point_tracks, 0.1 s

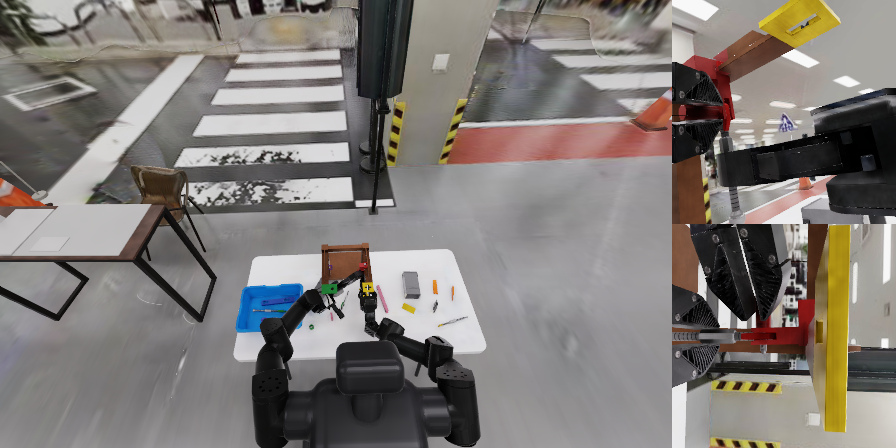R 147 269 1357, -3 -77 64, 100 -6 -2, 13. L 114 240 1316, 84 -51 18, 7 43 90, 12. Camera 1376, -3 -65 -76
0: (368.1, 301.0, 1.280)
1: (362.2, 278.2, 1.357)
2: (368.8, 277.9, 1.356)
10: (338.7, 287.4, 1.295)
11: (359.7, 274.7, 1.330)
12: (359.7, 272.9, 1.302)

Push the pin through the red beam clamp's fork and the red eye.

0: (368.1, 300.9, 1.280)
1: (361.0, 278.3, 1.357)
2: (370.0, 277.8, 1.356)
10: (338.7, 287.4, 1.295)
11: (359.7, 274.3, 1.325)
12: (359.7, 273.2, 1.307)
